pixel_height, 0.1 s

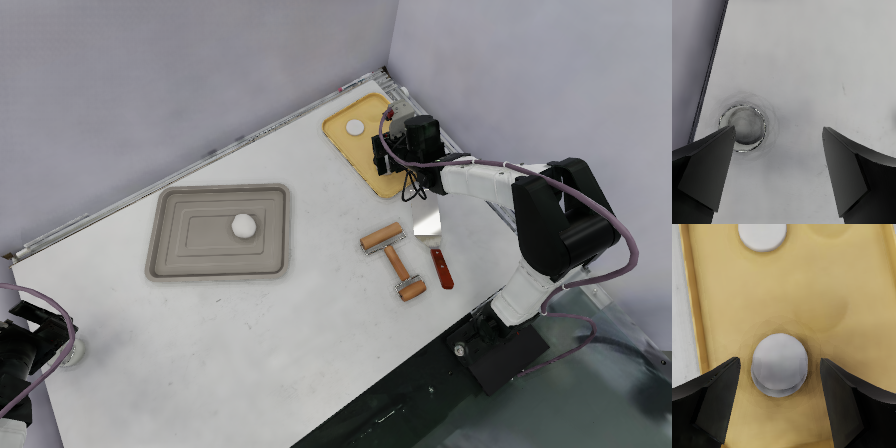R 137 704 470, -34 60 72, 90 0 43, 70. L -566 641 18, -55 64 53, 68 -2 74, 78. Camera 759, 0 93 36, 100 0 0

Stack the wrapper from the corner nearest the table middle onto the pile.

R389156052497501498499 L040345081480485479499
